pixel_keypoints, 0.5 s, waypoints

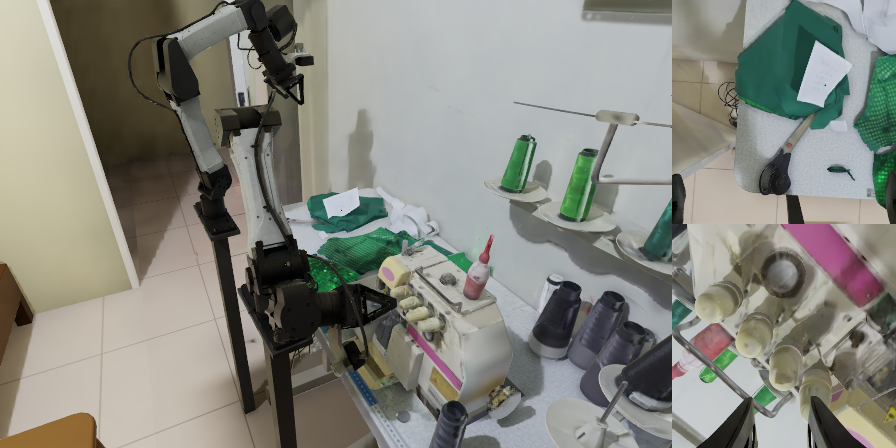R 84 138 678, 95 1 30, -29 29 91, 28. L -124 -364 1134, 40 66 63, 50 42 -76, 98. Camera 659, 0 -86 -51

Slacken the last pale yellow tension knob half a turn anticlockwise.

R500637486572619507555624511 L436252500
